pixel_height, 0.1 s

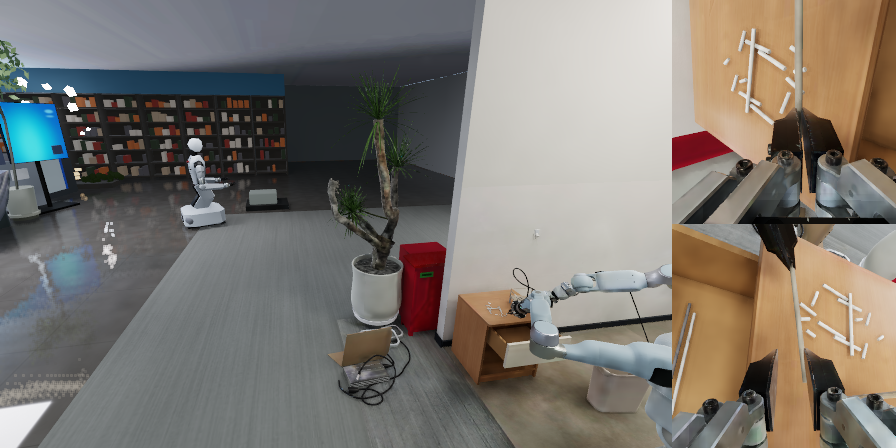R 1084 1022 1562, -72 66 21, -21 -50 84, 19. L 978 1046 1553, 0 69 72, 22 70 -68, 3. Camera 1481, 0 32 95, 100 0 0

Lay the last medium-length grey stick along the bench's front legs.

R527308459501494500501 L511313435501500500497
